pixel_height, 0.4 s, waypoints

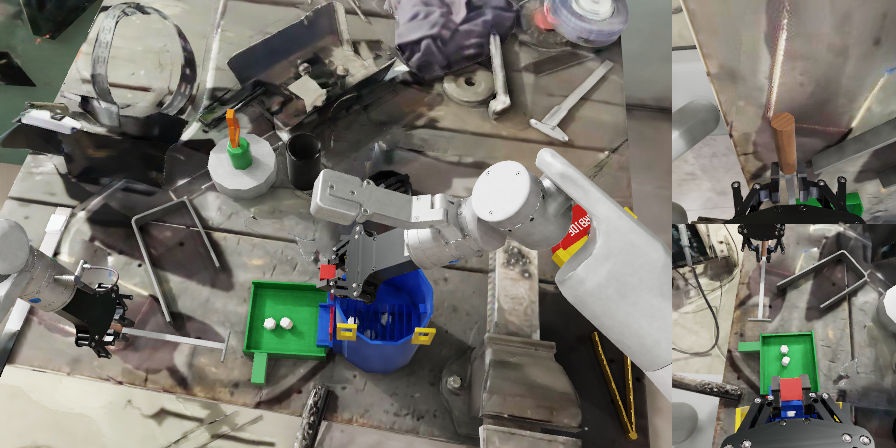R -7 667 281, -71 71 4, 5 0 100, 18. L -303 822 264, 29 96 -6, 19 0 98, 15. Camera 879, 0 89 46, 100 0 0

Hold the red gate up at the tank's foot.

R330275212500500500482 L117341025499500498485
